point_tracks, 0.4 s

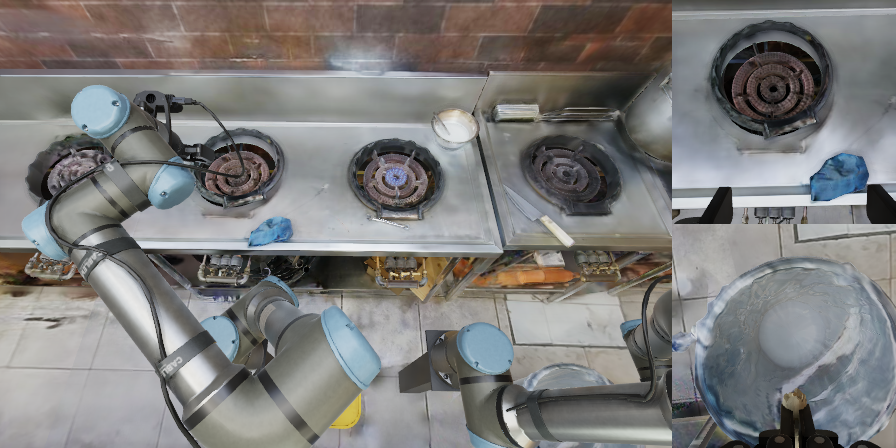R 824 522 980, 0 48 88, 99 11 -6, 6. L -341 -148 810, 1 3 100, 100 2 -2, 88. Camera 1051, 0 -49 -87
0: (662.9, 408.4, 0.874)
1: (623.2, 408.4, 0.980)
2: (632.8, 409.7, 0.979)
10: (163.5, 147.5, 0.690)
11: (212.7, 160.9, 0.809)
12: (166.9, 160.2, 0.811)

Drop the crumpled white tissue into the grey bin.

0: (664.9, 412.1, 0.874)
1: (625.6, 411.8, 0.980)
2: (634.1, 413.0, 0.979)
